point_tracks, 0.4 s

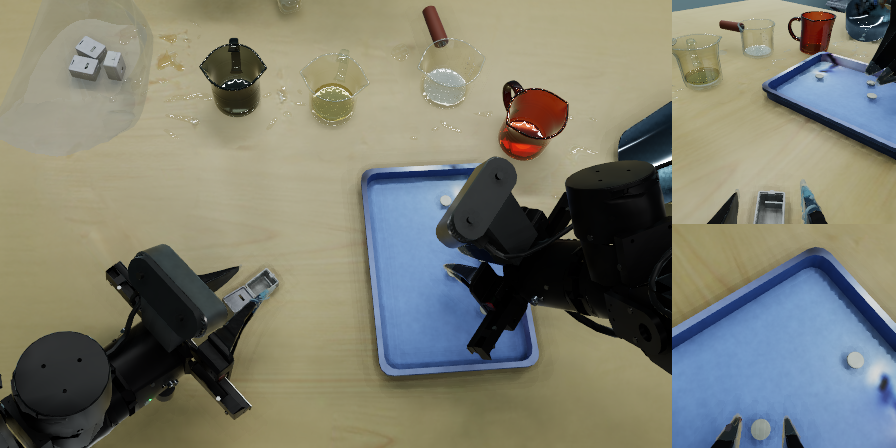R 116 34 725, -60 -7 80, 56 -75 35, 20. L -82 57 698, 69 -52 50, 69 67 -26, 32. Camera 711, 4 -40 -92
0: (572.3, 277.3, 0.629)
1: (451.6, 277.7, 0.718)
2: (473.5, 244.6, 0.732)
10: (131.4, 371.8, 0.638)
11: (263.0, 309.0, 0.691)
12: (224.2, 268.2, 0.705)

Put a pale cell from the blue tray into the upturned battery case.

0: (572.1, 277.3, 0.629)
1: (451.4, 278.0, 0.718)
2: (473.5, 244.6, 0.732)
10: (130.4, 351.3, 0.603)
11: (264.0, 300.9, 0.674)
12: (224.0, 258.9, 0.687)
